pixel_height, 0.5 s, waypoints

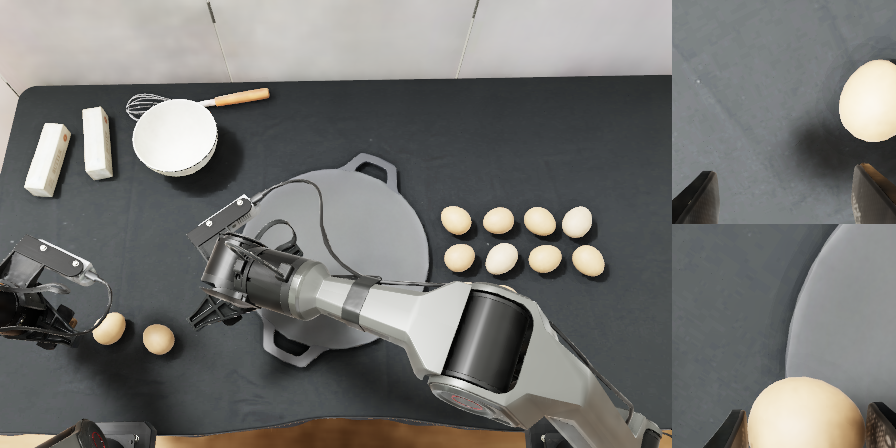R -134 778 223, -10 98 16, 80 -2 60, 47. L -404 772 187, -1 99 15, 91 7 -42, 56. Camera 866, -2 92 38, 100 2 0

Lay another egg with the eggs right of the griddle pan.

R371279091497550497494 L094323076491528495501
